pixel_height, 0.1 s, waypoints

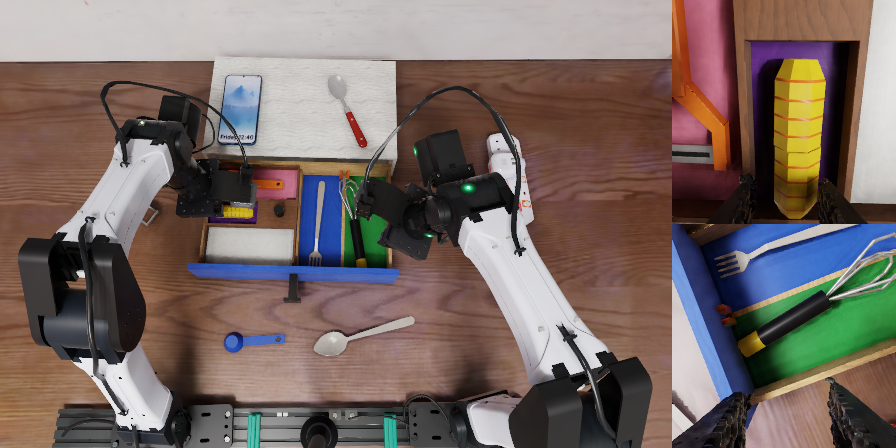R 90 714 233, -39 91 13, 35 1 94, 38. L -215 793 309, 17 99 1, -3 1 -100, 29. Camera 866, 1 95 32, 100 -1 0

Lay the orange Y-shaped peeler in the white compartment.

R388231152501500500501 L226189103500500500499
